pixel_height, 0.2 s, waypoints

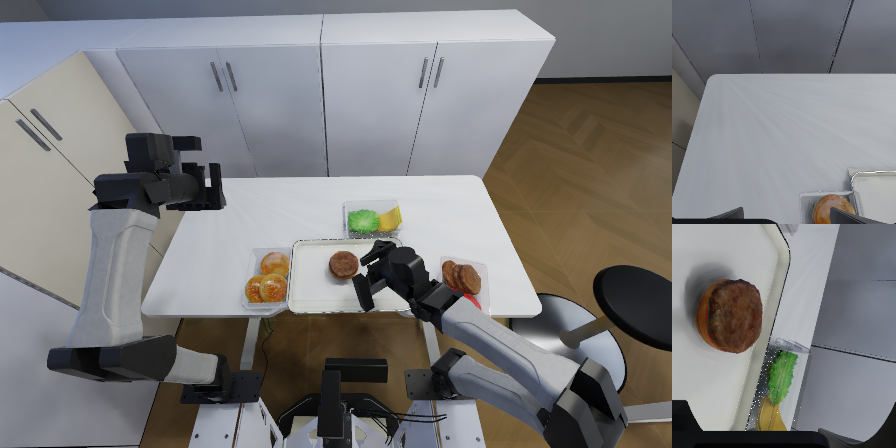R 111 642 416, -45 47 75, -25 -88 40, 54. L -322 478 451, 0 65 76, 100 0 0, 74. Camera 788, -2 78 62, 100 2 0

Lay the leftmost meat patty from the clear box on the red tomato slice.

R381248161504498501499 L208204310500500500500
